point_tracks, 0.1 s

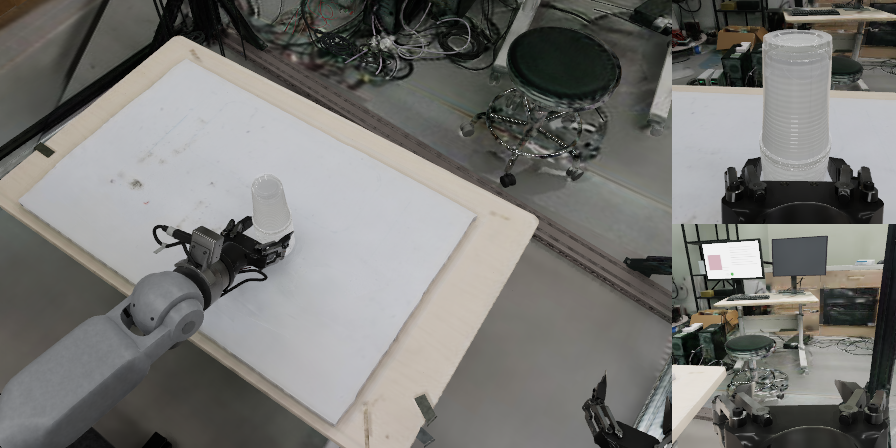R 442 240 855, 41 -62 68, 91 36 -21, 88. L -111 4 1049, 42 -38 82, 87 42 -26, 68. Camera 1004, 0 -53 -85
0: (630.9, 459.6, 0.774)
1: (599.2, 371.7, 0.866)
2: (673.6, 402.7, 0.843)
10: (237.1, 254.1, 0.951)
11: (295.3, 236.3, 1.038)
12: (254.2, 216.0, 1.061)

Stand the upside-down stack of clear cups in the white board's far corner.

10: (236.7, 252.7, 0.948)
11: (293.8, 233.9, 1.036)
12: (255.4, 214.9, 1.057)
